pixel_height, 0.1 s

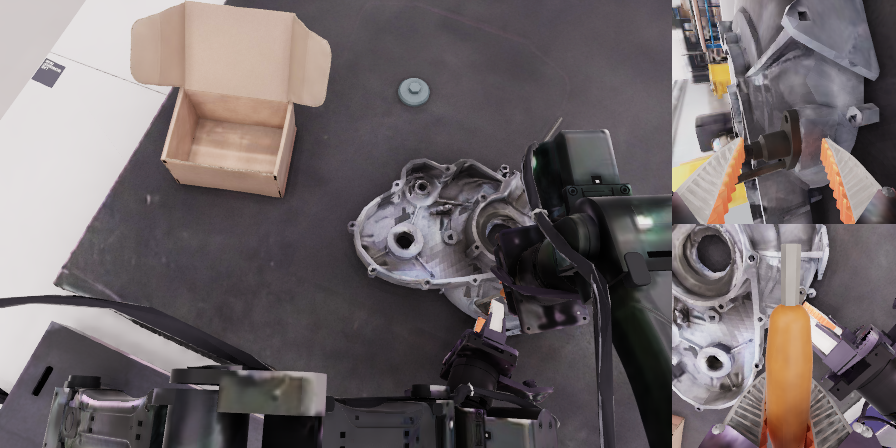R 199 563 118, -1 100 6, 17 6 -98, 18. L 209 695 107, 39 40 83, -17 92 -36, 45. Camera 750, 0 94 33, 100 0 0

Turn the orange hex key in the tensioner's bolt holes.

R514290189501515501482 L489317055500500500499
